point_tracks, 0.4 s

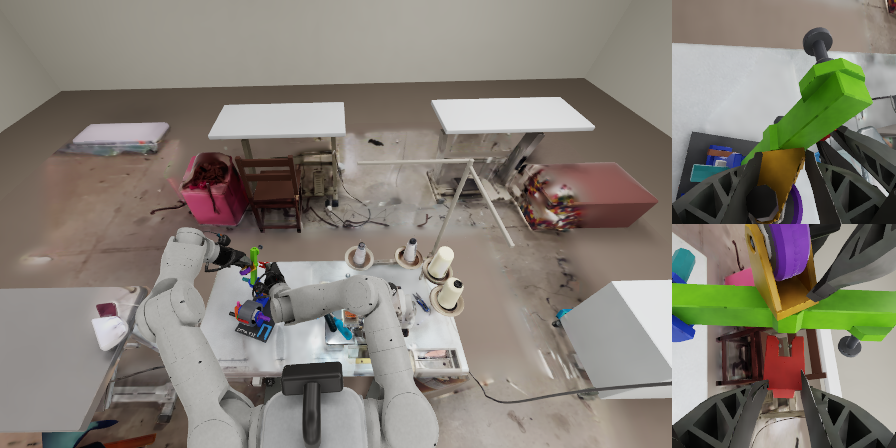R -279 173 1125, -46 -41 79, 11 -91 -40, 25. L -348 158 1104, 51 36 78, 86 -24 -45, 33. Camera 1216, -2 -66 -75
0: (275.3, 284.1, 1.030)
1: (266.7, 271.7, 1.134)
2: (266.8, 262.2, 1.116)
10: (222.8, 255.9, 1.010)
11: (252.8, 262.7, 1.092)
12: (243.3, 265.1, 1.116)

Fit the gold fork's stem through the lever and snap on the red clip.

0: (272.5, 283.1, 1.029)
1: (264.2, 269.6, 1.131)
2: (264.3, 262.7, 1.118)
10: (222.8, 255.9, 1.010)
11: (251.6, 263.0, 1.095)
12: (244.4, 264.8, 1.113)
